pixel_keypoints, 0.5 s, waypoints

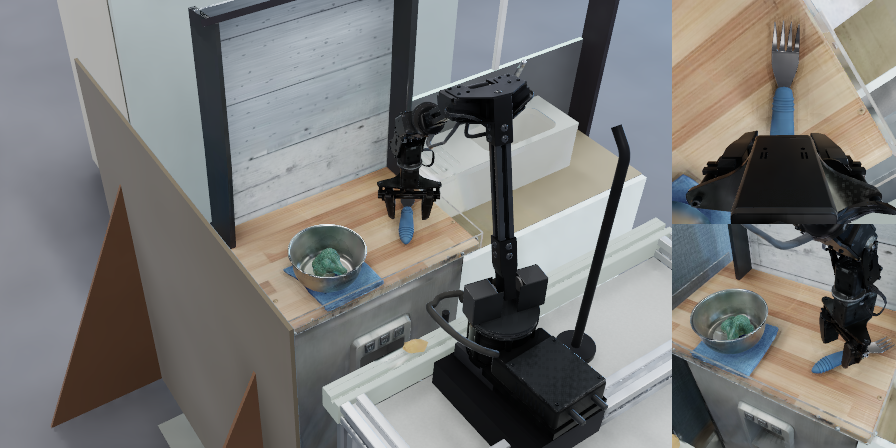R 117 -23 1433, 2 76 65, 100 2 -5, 43. Camera 960, 0 -76 -65

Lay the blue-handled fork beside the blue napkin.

R574399507553487507588489507
